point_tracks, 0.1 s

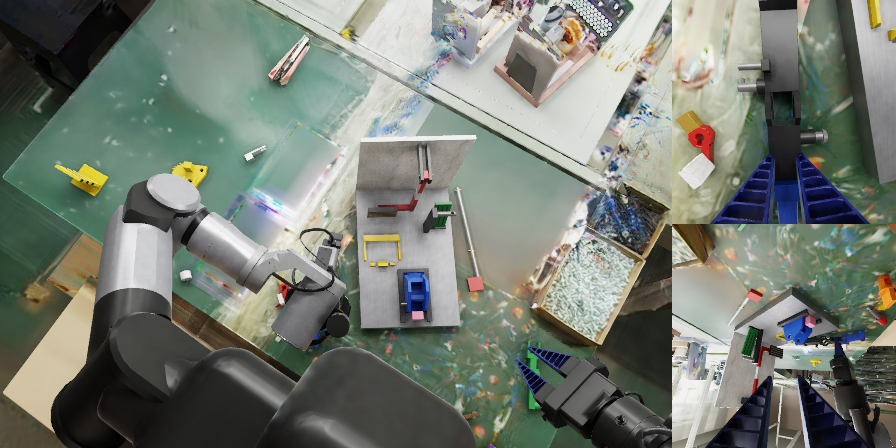R 318 223 896, -42 -34 84, -71 70 -7, 27. L -30 164 1105, 5 9 99, 98 19 -6, 22. Camera 1130, 0 -28 -96
0: (585.1, 401.8, 0.795)
1: (536.4, 347.4, 0.898)
2: (517.1, 367.7, 0.894)
10: (316.4, 307.3, 0.986)
11: (331.2, 305.7, 1.104)
12: (311.3, 301.6, 1.106)

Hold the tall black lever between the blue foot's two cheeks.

0: (585.0, 401.8, 0.795)
1: (536.6, 347.2, 0.898)
2: (516.8, 367.9, 0.894)
10: (316.5, 307.3, 0.988)
11: (326.0, 304.6, 1.107)
12: (316.5, 302.7, 1.108)
